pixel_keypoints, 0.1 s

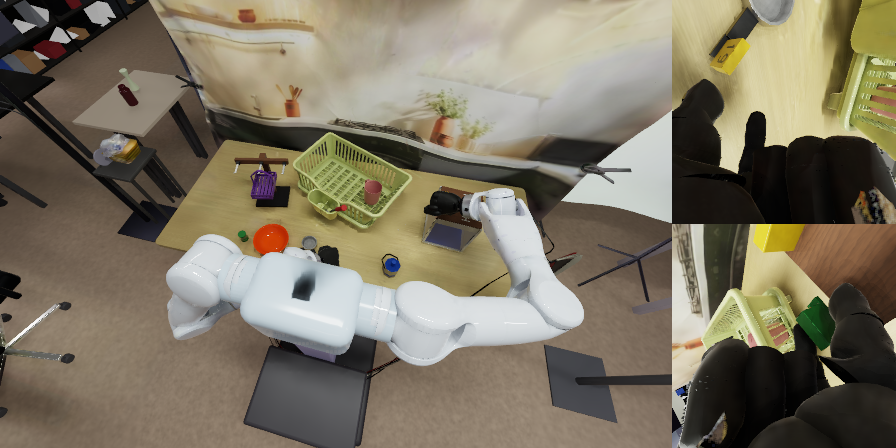R 379 -59 999, 13 31 94, 87 42 -26, 28, tips 12 -121 208, 9 -166 191, -4 -126 111, 10 -126 101, 20 -115 89. L -50 142 1032, -26 35 90, 89 -27 37, 33, tips 6 135 199, 15 173 190, -1 135 104, 16 126 89, 28 121 85. Camera 1042, 0 -52 -86

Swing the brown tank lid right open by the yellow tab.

R611451473594468478611477474i500500500 L495543500492552498482557502t500500500i500500500
